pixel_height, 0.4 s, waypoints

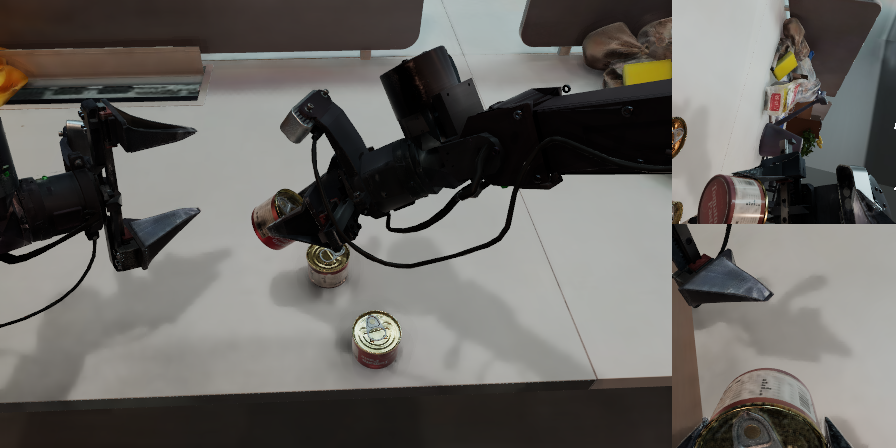R -48 384 369, -84 53 8, 27 28 92, 53. L -153 350 396, 79 22 58, 11 -97 22, 88. Camera 533, 0 73 68, 100 0 0

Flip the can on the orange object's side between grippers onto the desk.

R293185179503497532485 L212176188494520487500
